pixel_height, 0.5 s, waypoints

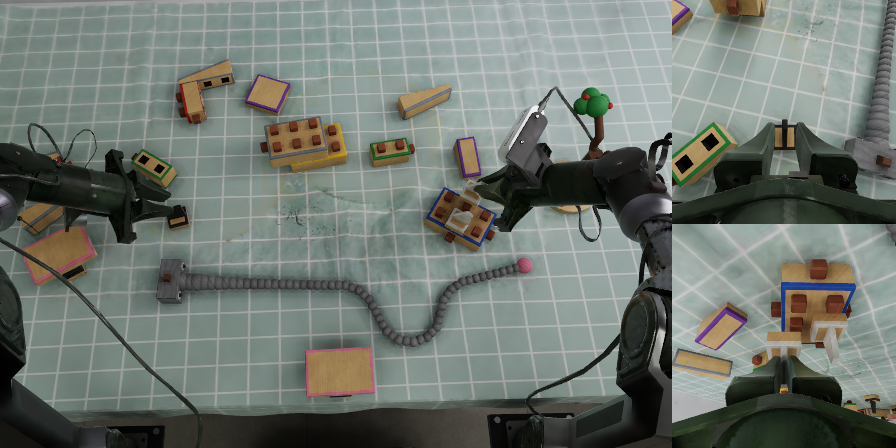R 224 763 372, -54 77 33, -51 2 -86, 5. L -267 786 356, 62 76 17, 27 0 -96, 19. Camera 856, 0 93 38, 100 0 0

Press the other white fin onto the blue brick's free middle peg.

R484190090499501501495 L162203071500500500499
